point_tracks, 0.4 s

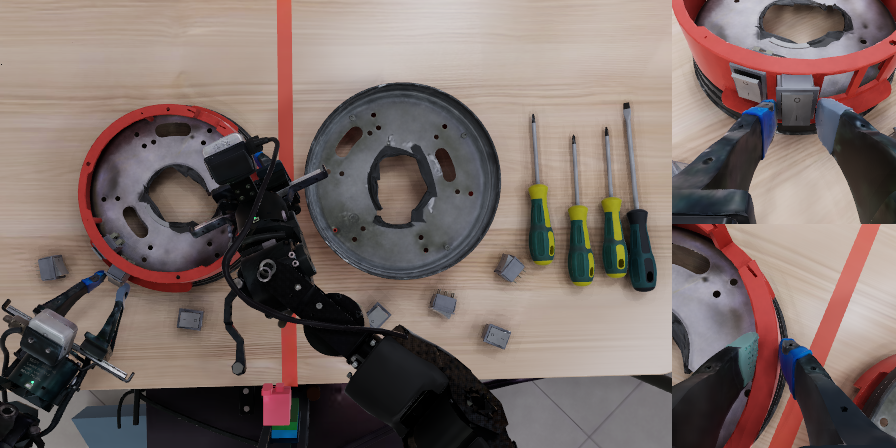R -107 -77 734, -25 -64 73, 91 -41 -4, 13. L -270 72 735, 45 -78 44, 86 51 2, 24. Camera 808, 4 0 -100
0: (264.0, 223.5, 0.647)
1: (234.8, 165.8, 0.735)
2: (259.8, 154.4, 0.734)
10: (47.1, 371.2, 0.682)
11: (128.2, 292.6, 0.735)
12: (96.5, 274.1, 0.734)

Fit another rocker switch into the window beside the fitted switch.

0: (266.3, 228.7, 0.654)
1: (243.2, 171.3, 0.744)
2: (257.9, 164.5, 0.744)
10: (52.4, 363.1, 0.692)
11: (123.2, 279.7, 0.738)
12: (108.9, 271.3, 0.738)
